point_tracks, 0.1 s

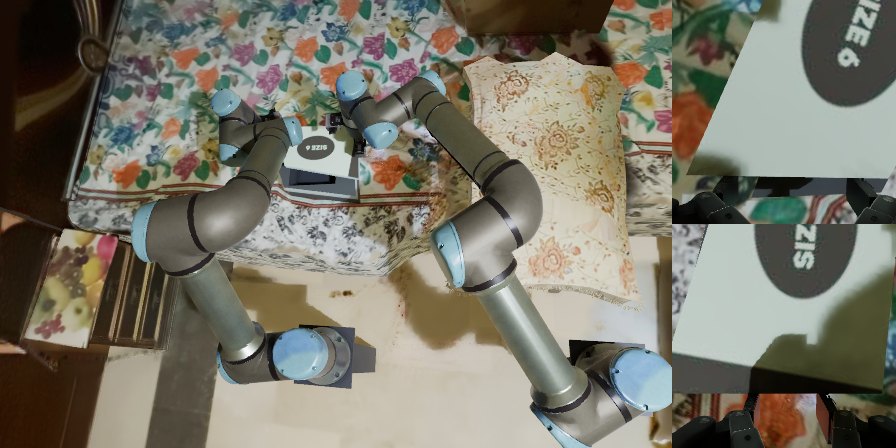R 79 -236 1377, 14 31 94, 1 -95 31, 49. L -185 -238 1465, 35 26 90, 25 90 -36, 88. Camera 1372, -25 -29 -92
0: (358.5, 126.4, 1.264)
1: (362.2, 156.7, 1.366)
2: (362.0, 136.4, 1.388)
10: (260.0, 134.0, 1.357)
11: (282.2, 164.4, 1.446)
12: (275.2, 136.5, 1.484)

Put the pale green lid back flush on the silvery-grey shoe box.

0: (355.5, 132.1, 1.274)
1: (359.1, 161.8, 1.377)
2: (358.5, 141.6, 1.398)
10: (259.5, 138.6, 1.362)
11: (281.9, 168.4, 1.451)
12: (274.9, 140.5, 1.489)
